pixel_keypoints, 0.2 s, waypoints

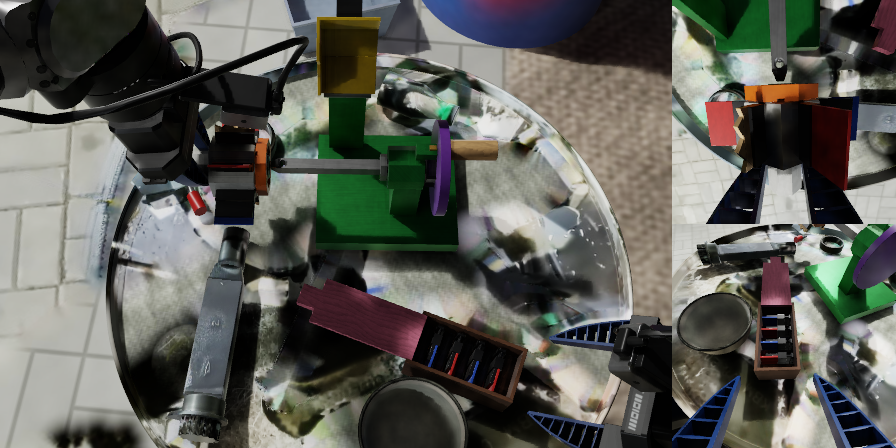R 209 149 717, -71 0 70, 37 -85 37, 74. L -141 -62 782, 22 41 89, -2 91 -42, 30. Camera 797, 0 -41 -91

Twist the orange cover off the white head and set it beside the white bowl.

R846762500704804499730663501 L305317497356425505358399489
